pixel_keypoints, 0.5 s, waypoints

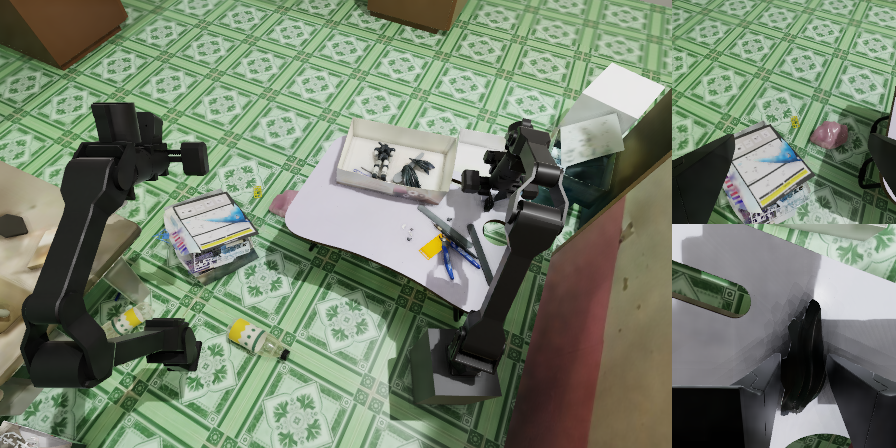R 425 -71 993, 2 44 90, 99 12 -8, 26. L -336 -146 740, 1 -34 94, 100 1 -1, 86. Camera 837, -1 -51 -86

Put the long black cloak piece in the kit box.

R665387426640428435651426439 L309410500
